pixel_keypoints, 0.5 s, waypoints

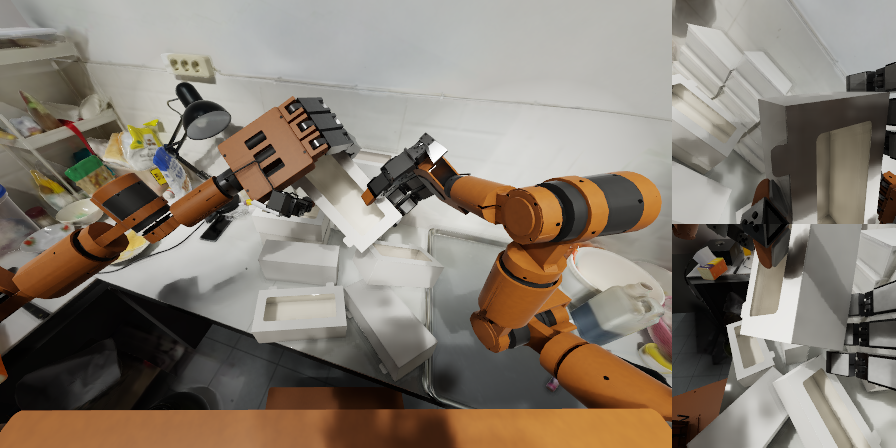R 89 -50 522, -81 58 13, -42 -41 -81, 66, tips -129 -41 142, -178 -129 126, -149 -154 125, -120 -176 116. L -50 -96 522, 4 21 98, 18 -96 20, 96, tips -129 43 141, -197 162 117, -166 186 119, -135 208 108. Base. Head 0 45. Camera 708, 0 -72 -70

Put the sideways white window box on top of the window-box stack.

R583420500546484521531448475t499503501i475482497m470476495r466472491 L469399501483405499473471502t500499500i500500500m499501499 B500500500 E500500
